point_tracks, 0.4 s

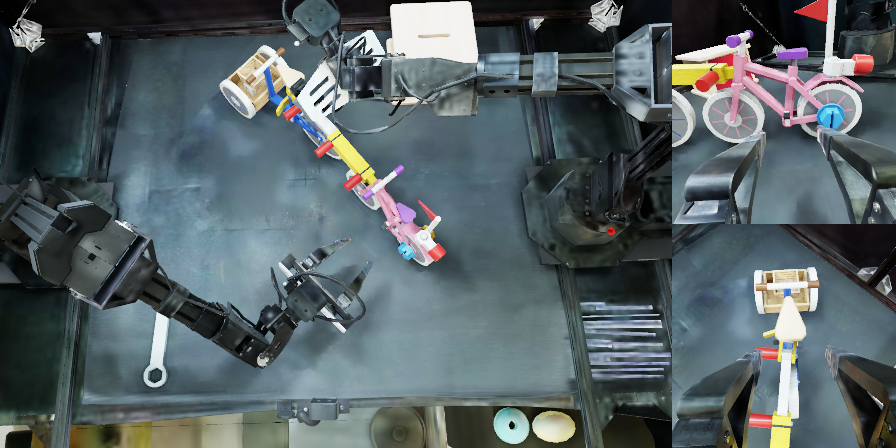R -41 -225 811, -53 -24 81, 68 -69 24, 54. L 34 49 868, 72 -66 20, 69 71 -13, 43. Camera 914, -1 -30 -95
0: (352.4, 79.9, 0.713)
1: (293.0, 93.7, 0.802)
2: (325.9, 63.9, 0.819)
10: (303.6, 303.8, 0.844)
11: (370.0, 267.4, 0.864)
12: (343.4, 239.9, 0.872)

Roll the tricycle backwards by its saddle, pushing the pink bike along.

0: (352.3, 83.1, 0.717)
1: (294.1, 97.3, 0.807)
2: (326.6, 67.0, 0.824)
10: (303.6, 303.9, 0.844)
11: (370.1, 267.5, 0.864)
12: (343.2, 239.7, 0.872)
